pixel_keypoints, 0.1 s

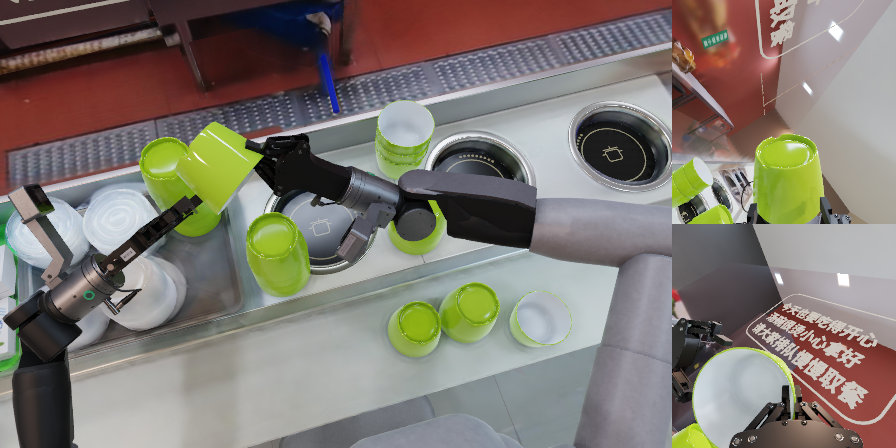R -111 -96 650, -87 -31 -37, 47 -75 -47, 3. L -199 -27 676, 78 -62 -3, 8 15 -98, 70. Camera 1047, 0 -41 -91

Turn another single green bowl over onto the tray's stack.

R496437500412398498417381502 L288555499348479496363468497
